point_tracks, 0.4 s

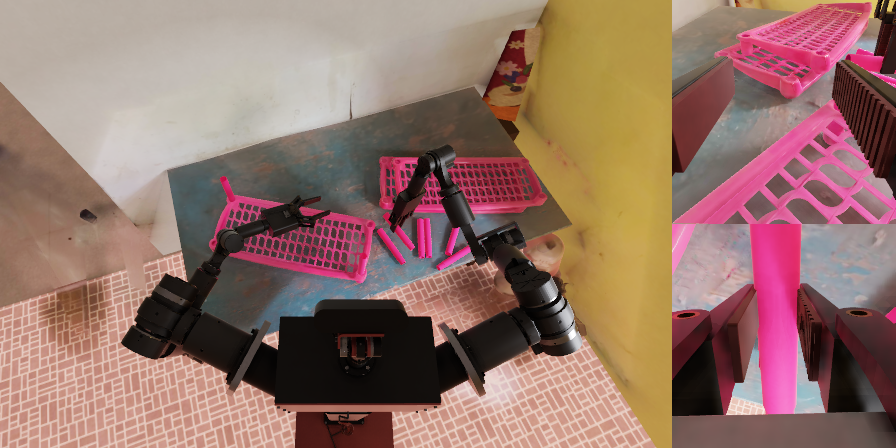R 225 9 1454, -12 52 85, 81 -45 39, 22. L -48 -65 1389, 84 -30 45, 50 77 -41, 59. Camera 1408, 0 -47 -88
0: (404.7, 208.7, 1.352)
1: (392.0, 229.0, 1.446)
2: (400.3, 224.0, 1.462)
10: (292.8, 215.7, 1.335)
11: (328.0, 214.2, 1.373)
12: (317.4, 197.8, 1.405)

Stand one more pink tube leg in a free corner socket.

0: (399.7, 202.4, 1.339)
1: (376.2, 219.5, 1.416)
2: (380.6, 214.5, 1.440)
10: (292.8, 215.6, 1.335)
11: (328.0, 214.3, 1.373)
12: (317.2, 197.6, 1.406)
